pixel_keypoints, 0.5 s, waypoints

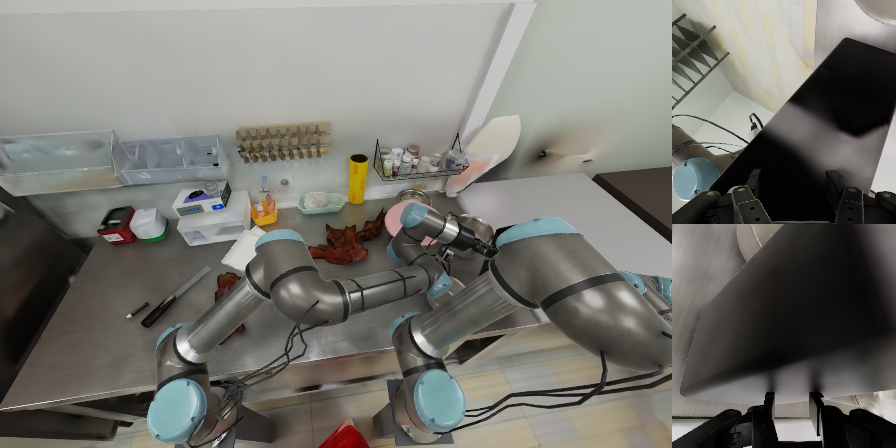R 691 182 916, -42 4 91, -24 -97 -7, 35. L 498 94 787, 91 39 12, -1 -26 96, 62. Camera 925, 0 -66 -75

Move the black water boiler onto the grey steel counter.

R740580492697581488696563489 L623522492648538498667554485
